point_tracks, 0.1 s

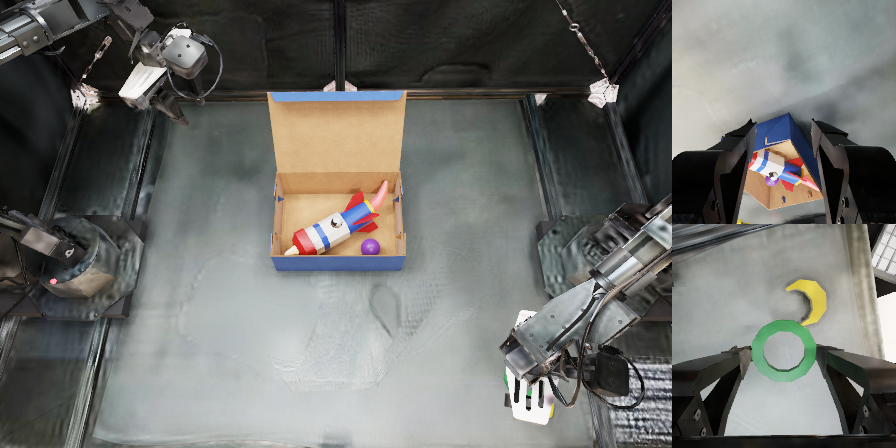R 291 242 717, 27 47 84, -25 88 -41, 55. L -251 -197 796, 32 54 78, 44 -82 38, 42. Camera 828, -2 -43 -90
0: (527.5, 361.1, 0.617)
1: (523.6, 354.3, 0.733)
2: (519.7, 403.1, 0.702)
10: (147.0, 53.5, 0.702)
11: (201.4, 97.9, 0.807)
12: (181.6, 123.6, 0.784)

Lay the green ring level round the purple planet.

0: (508.4, 338.6, 0.620)
1: (508.6, 342.8, 0.731)
2: (499.7, 380.6, 0.706)
10: (147.0, 53.6, 0.702)
11: (201.3, 98.0, 0.807)
12: (181.6, 123.6, 0.784)
